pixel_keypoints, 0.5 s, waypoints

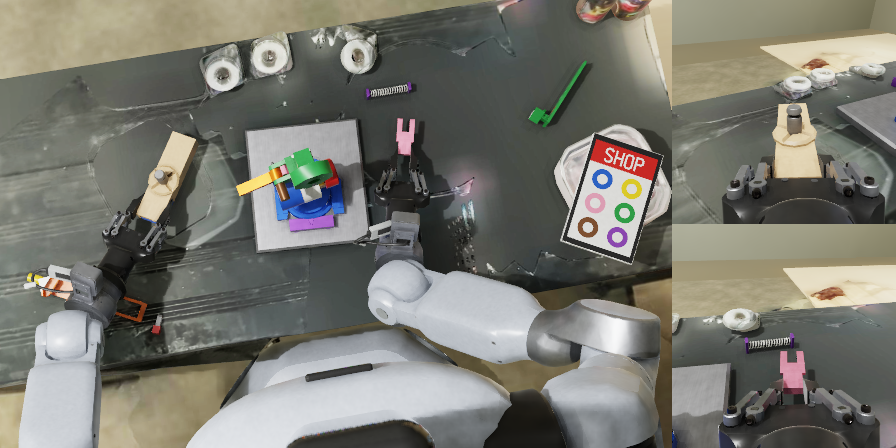R 118 -126 1501, 9 -79 60, 100 6 -6, 21. L -304 -41 1479, 34 -74 57, 93 33 -13, 44. Camera 1500, 0 -16 -99

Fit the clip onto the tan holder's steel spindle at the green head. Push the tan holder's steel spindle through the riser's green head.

R580483464559388450570382447 L303591386363542404353537406
